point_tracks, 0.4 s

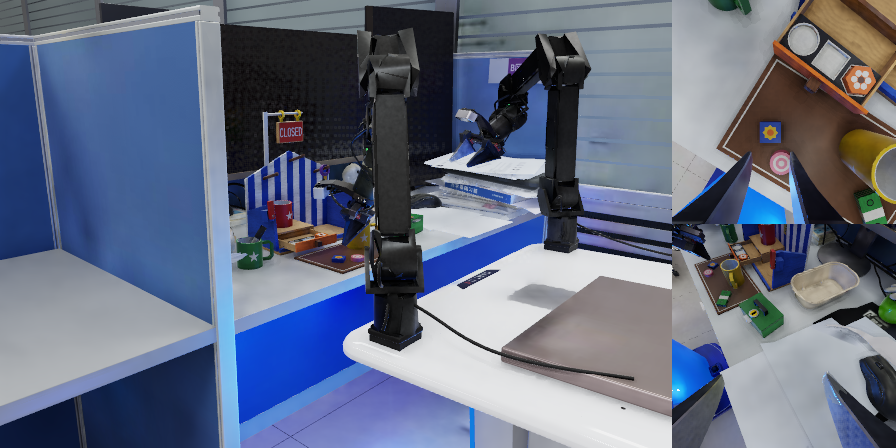R 321 -161 1430, -76 65 -3, -25 -25 94, 87. L 25 28 1147, -36 88 31, 22 -24 95, 33. Camera 365, 0 -97 -25
0: (497.9, 130.4, 1.434)
1: (472.4, 163.7, 1.380)
2: (452.9, 157.7, 1.480)
10: (370.7, 184.9, 1.110)
11: (350.7, 234.5, 1.172)
12: (345.6, 241.5, 1.121)

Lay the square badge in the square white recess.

0: (497.9, 130.3, 1.434)
1: (472.5, 163.7, 1.379)
2: (452.9, 157.6, 1.480)
10: (370.4, 184.7, 1.107)
11: (349.9, 234.7, 1.168)
12: (345.1, 241.3, 1.118)
